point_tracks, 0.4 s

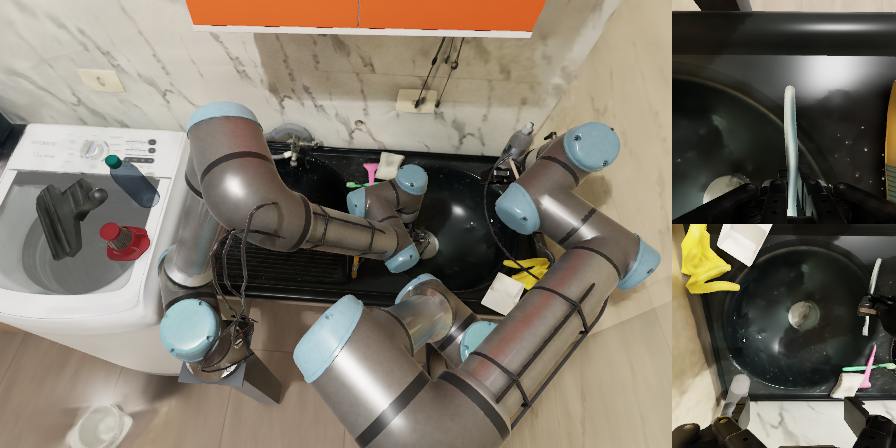R 397 -96 864, 2 7 100, -100 -6 2, 87. L 182 66 1119, 0 56 83, -100 -5 4, 13. Camera 1039, 1 -51 -86
0: (530.5, 172.5, 0.745)
1: (527.5, 184.5, 0.863)
2: (481.6, 182.0, 0.866)
10: (401.3, 223.5, 1.020)
11: (390.3, 245.4, 1.120)
12: (401.0, 245.9, 1.119)

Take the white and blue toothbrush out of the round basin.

10: (382.2, 231.5, 0.985)
11: (375.1, 254.7, 1.082)
12: (381.7, 253.7, 1.084)
